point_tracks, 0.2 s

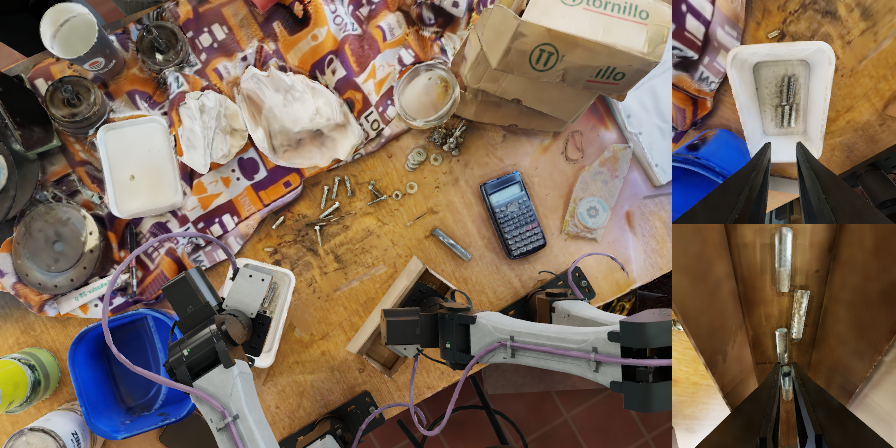R 164 149 917, -4 -5 100, -81 -58 -6, 11. L -154 161 816, 1 4 100, 95 30 -2, 24. Camera 948, 0 -4 -100
0: (437.8, 317.4, 0.797)
1: (428.3, 306.6, 0.918)
2: (415.4, 297.5, 0.916)
10: (228.8, 331.5, 0.696)
11: (257.3, 322.6, 0.816)
12: (232.6, 314.6, 0.816)

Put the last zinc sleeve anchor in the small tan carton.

0: (435.8, 318.9, 0.789)
1: (420.6, 306.4, 0.910)
2: (412.2, 300.5, 0.907)
10: (228.6, 331.4, 0.696)
11: (257.6, 322.7, 0.815)
12: (232.2, 314.6, 0.816)
